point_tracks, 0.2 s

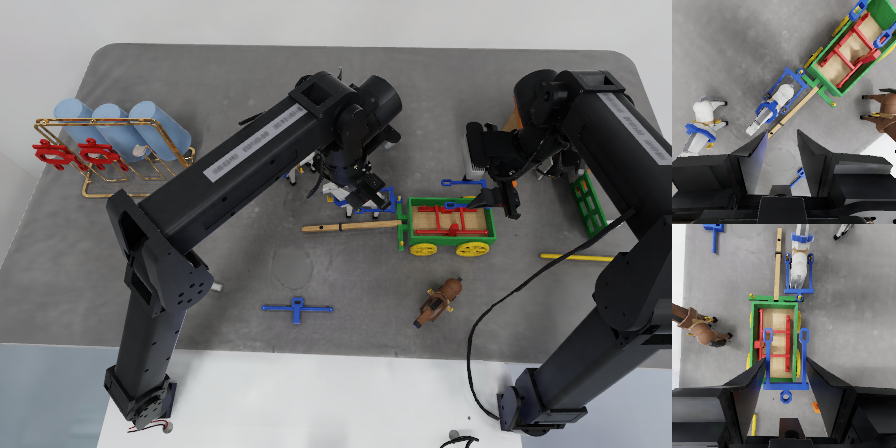R 239 -57 676, -34 41 85, 0 -90 43, 51. L 26 -57 661, 14 31 94, 65 68 -32, 39. Camera 717, -2 -43 -90
0: (521.6, 153.5, 0.574)
1: (473.9, 209.5, 0.660)
2: (467.8, 174.7, 0.691)
10: (342.6, 157.9, 0.548)
11: (362.4, 202.2, 0.651)
12: (339.8, 180.0, 0.670)

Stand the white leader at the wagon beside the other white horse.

0: (521.4, 153.4, 0.574)
1: (473.4, 206.9, 0.663)
2: (468.1, 176.9, 0.689)
10: (325.3, 144.2, 0.560)
11: (347.8, 190.8, 0.662)
12: (326.4, 168.7, 0.682)
